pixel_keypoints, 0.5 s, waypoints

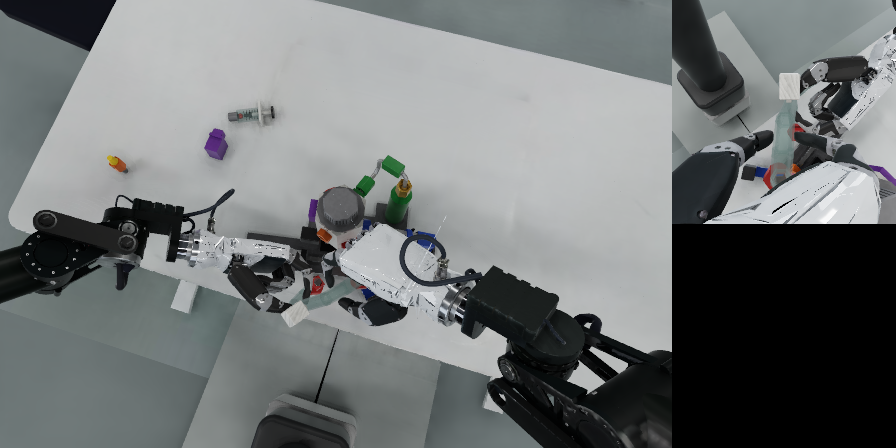R -1 87 575, -53 41 74, -57 -82 6, 17, tips -1 107 196, -2 158 204, -11 117 143, -31 122 144, -48 129 144. L -49 112 635, 68 67 -29, 68 -45 58, 15, tips 26 108 197, 28 155 205, 31 119 145, 50 121 142, 66 128 140. Camera 760, -2 -27 -96

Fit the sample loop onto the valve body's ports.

R559552498504613499495593498i500501500 L411533499475609502454634496t500500500i500500500r500500500
